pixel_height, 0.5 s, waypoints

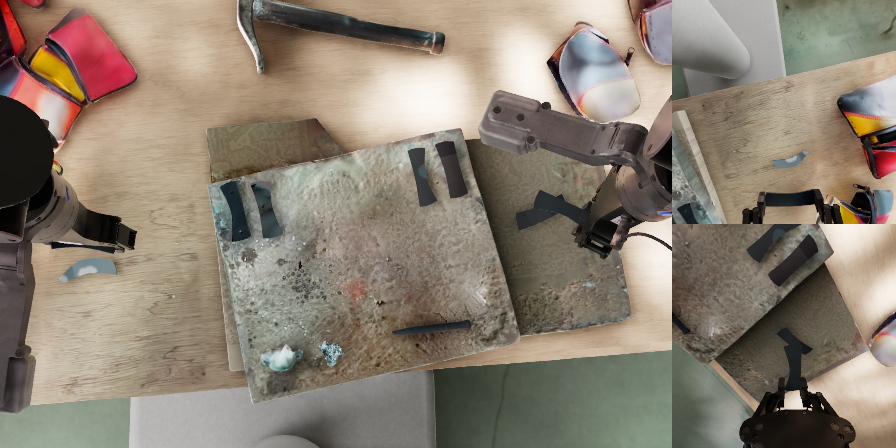R 291 775 154, 1 100 0, 45 0 90, 19. L -196 790 136, -1 100 0, -100 -1 10, 61. Camera 857, 6 98 19, 100 -6 0

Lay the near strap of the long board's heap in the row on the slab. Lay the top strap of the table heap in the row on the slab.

R590220082500435500487 L176219072500563499494
